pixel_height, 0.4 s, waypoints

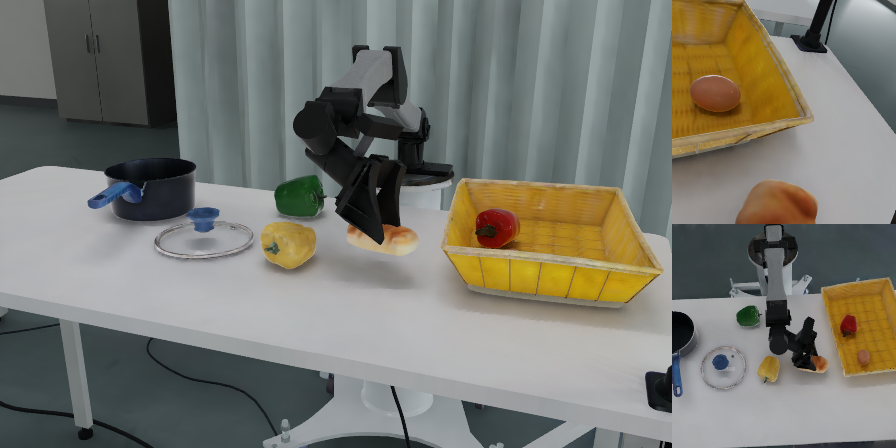R 77 379 991, 66 41 -63, -57 -26 -78, 48. Camera 441, 0 34 94, 100 0 0

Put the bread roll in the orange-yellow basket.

R421135222495529506493
